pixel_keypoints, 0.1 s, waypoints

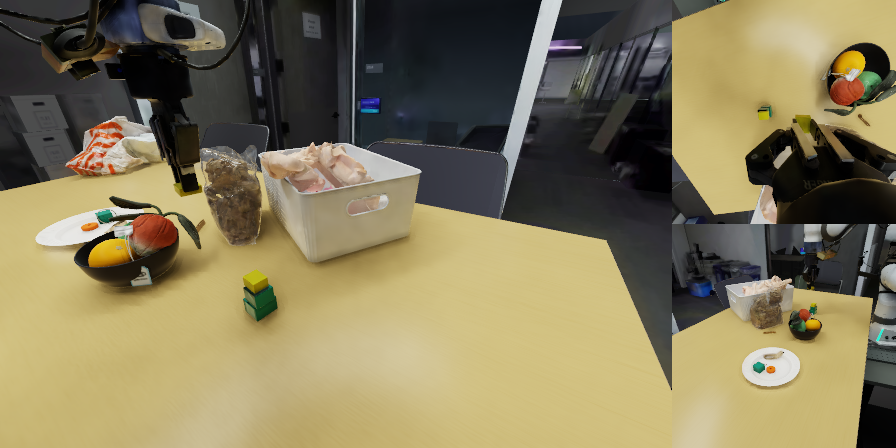R -228 -65 421, 3 91 42, -69 -28 66, 26. Camera 341, -2 -89 -46

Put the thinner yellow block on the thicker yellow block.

R370361443394490481388485440
